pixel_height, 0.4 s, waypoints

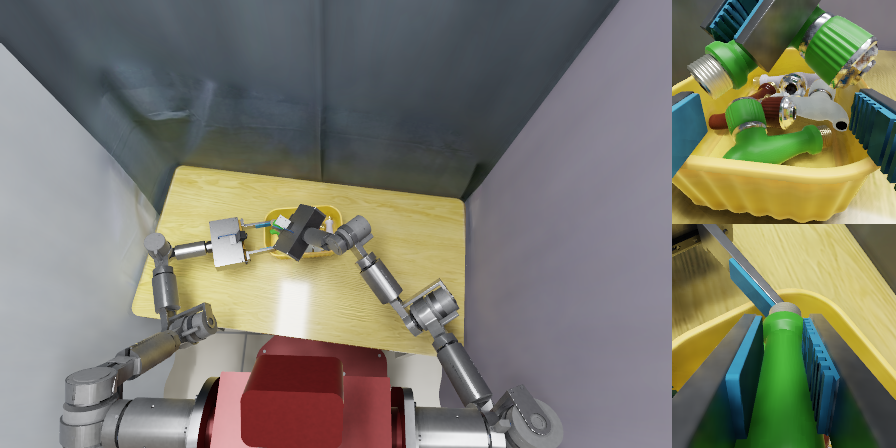R -159 1017 426, -56 69 45, 50 -15 85, 20. L -192 1051 402, 96 13 24, 25 0 -97, 74. Camera 1124, 1 92 39, 100 -1 0

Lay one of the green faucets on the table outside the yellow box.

R286223135500500501480 L269237067500501504500
